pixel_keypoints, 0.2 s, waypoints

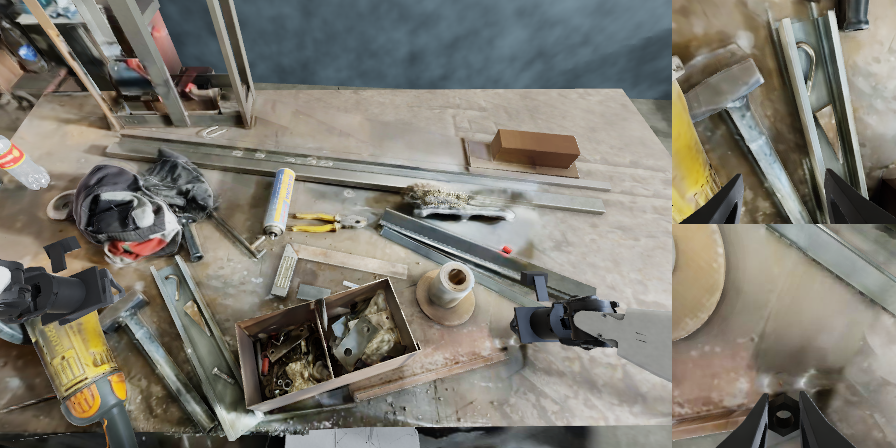R 397 221 722, -3 32 95, 100 0 4, 18. L -441 144 641, 6 27 96, 92 -38 5, 50. Base. Head 0 58. Camera 807, 0 -53 -85

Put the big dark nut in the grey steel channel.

R713641453670647458679646460 L219604500292599500254622500 B500500500 E500501
